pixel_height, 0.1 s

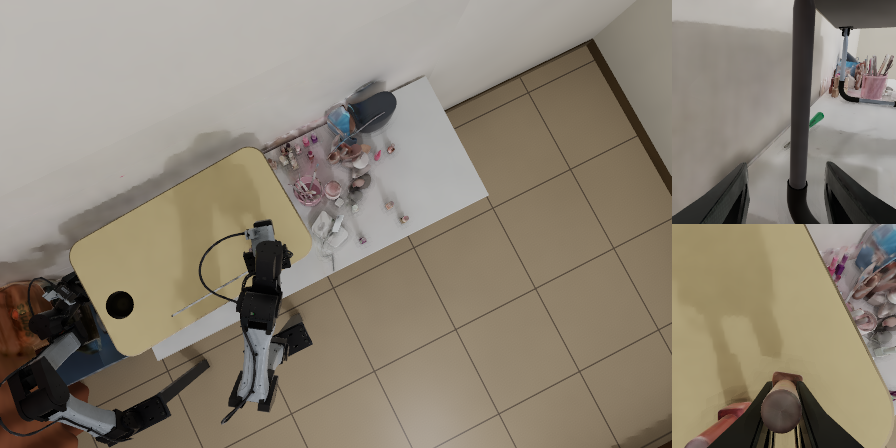R -164 1127 62, -13 77 63, 98 1 19, 15. L -708 1342 -18, 58 -4 81, 81 -1 -58, 49. Camera 1466, 1 100 9, 100 -1 0

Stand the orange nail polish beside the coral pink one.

R267243334503501500485 L093271123500500500501
